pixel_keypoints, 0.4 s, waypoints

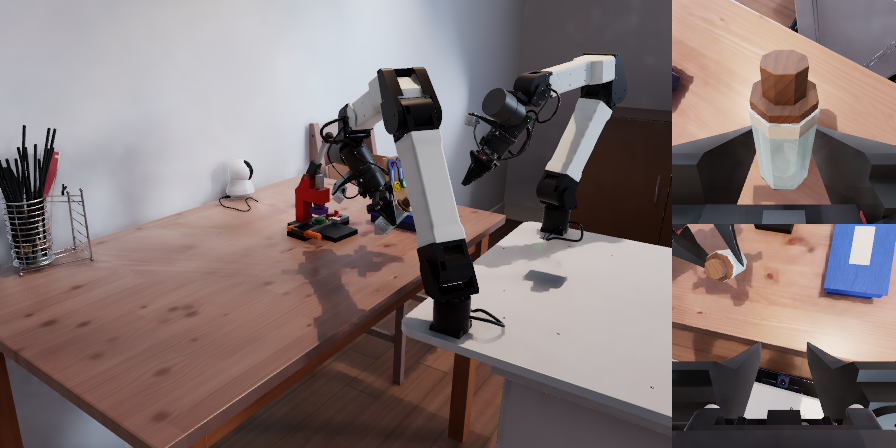R 301 -98 1311, -54 77 35, 39 -14 91, 43. L 129 -15 1300, 50 79 36, -8 45 -89, 37. Camera 502, 1 -94 -33

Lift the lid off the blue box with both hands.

R681370513645432506649431511 L542416506558490516559485491
